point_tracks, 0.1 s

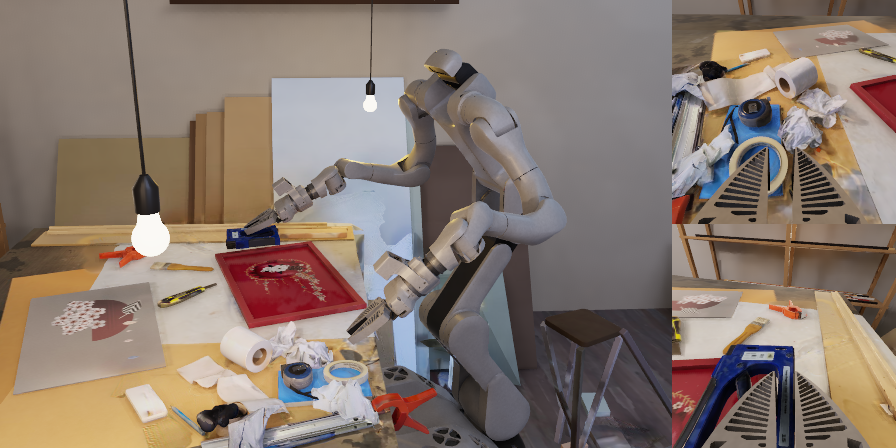R -300 17 2199, -86 51 2, -21 -39 89, 22. L 43 258 1496, -72 67 20, -6 -34 94, 31. Camera 855, 0 -94 -34
0: (278.8, 211.1, 2.196)
1: (249.5, 231.3, 2.180)
2: (248.5, 226.4, 2.217)
10: (391.6, 300.7, 1.472)
11: (353.3, 328.4, 1.519)
12: (355.1, 339.2, 1.472)

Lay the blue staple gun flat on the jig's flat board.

0: (273.3, 207.2, 2.224)
1: (243.9, 225.4, 2.219)
2: (243.5, 223.1, 2.237)
10: (391.6, 300.9, 1.472)
11: (353.2, 328.3, 1.520)
12: (355.1, 339.5, 1.471)
